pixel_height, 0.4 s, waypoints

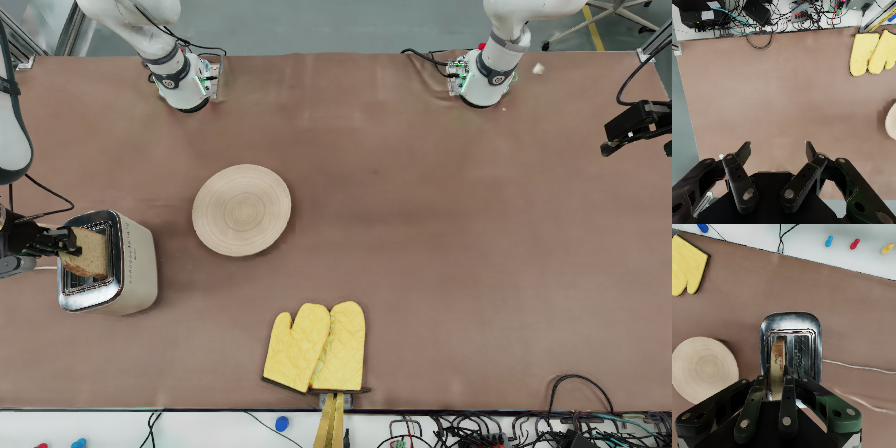R -598 673 179, 5 100 0, -96 4 -29, 20. L 455 440 274, 5 100 2, -100 5 4, 85. Camera 938, -2 94 33, 100 2 0

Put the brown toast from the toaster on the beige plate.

R044245326502501500499
